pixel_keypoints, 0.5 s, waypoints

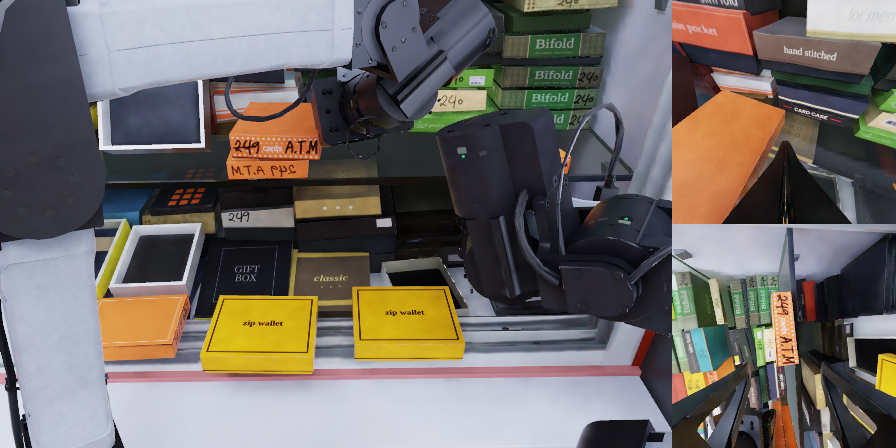R 172 -42 515, 28 -38 88, -4 91 41, 75. L 5 -128 601, -28 -7 96, 94 -21 26, 0. Camera 495, -1 -85 -52

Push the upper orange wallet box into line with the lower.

R668506500675366498658505502 L516319496490339495474343494
